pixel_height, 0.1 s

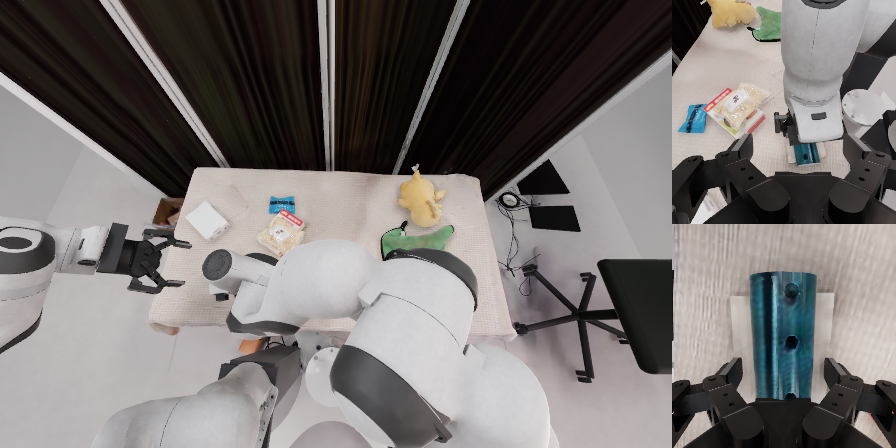R -251 846 124, 0 100 0, -17 0 99, 78. L -372 604 145, 70 71 3, 5 0 -100, 85. Camera 873, 0 92 39, 100 0 0

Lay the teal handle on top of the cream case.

R259287049500500500507 L185264270500500500501
